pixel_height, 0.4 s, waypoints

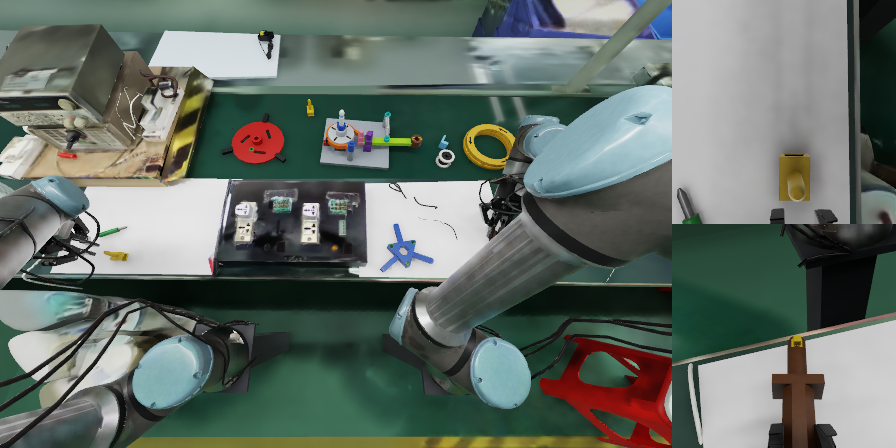R 468 701 252, -12 71 -70, -97 7 24, 20. L -668 658 197, 0 100 0, -3 0 -100, 20. Camera 753, 0 93 38, 100 0 0

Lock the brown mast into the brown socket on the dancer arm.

R491203076512515443480 L090249094500500500501
